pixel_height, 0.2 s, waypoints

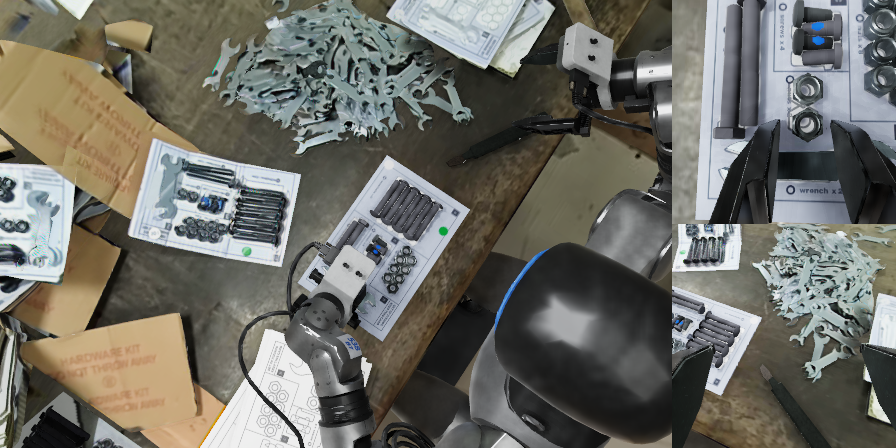R 234 755 312, -81 57 12, 19 6 98, 82. L 23 954 101, 34 81 48, 83 -1 -56, 29. Camera 968, 0 98 19, 100 0 0

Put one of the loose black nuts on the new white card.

L352279013500501499471
